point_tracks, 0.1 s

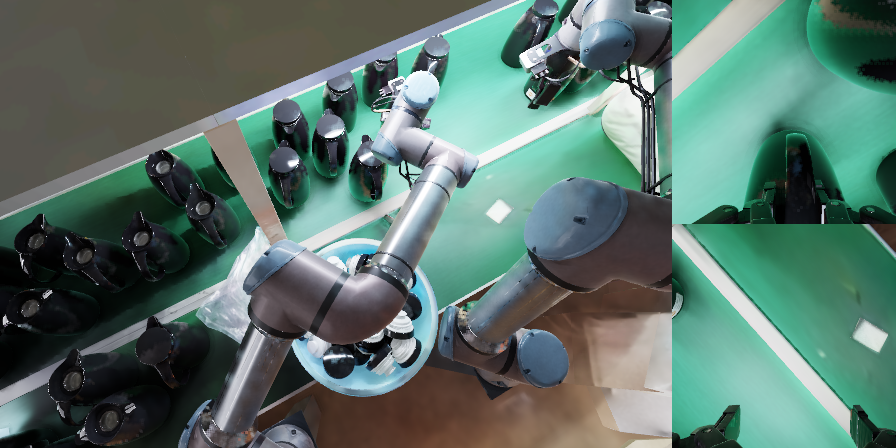R 506 -335 891, 0 34 94, -26 91 -33, 87. L 195 -285 1023, 6 -3 100, -98 -17 6, 33. Camera 1016, 0 -34 -94
0: (561.0, 57.1, 0.778)
1: (533.9, 78.1, 0.908)
2: (530.7, 110.7, 0.873)
10: (407.6, 116.1, 0.903)
11: (392.9, 126.4, 1.024)
12: (410.6, 129.1, 1.021)

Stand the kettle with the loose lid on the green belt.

0: (532.9, 54.0, 0.788)
1: (510.0, 75.2, 0.918)
2: (505.9, 107.4, 0.883)
10: (406.4, 122.1, 0.897)
11: (393.0, 124.9, 1.016)
12: (411.0, 127.6, 1.013)
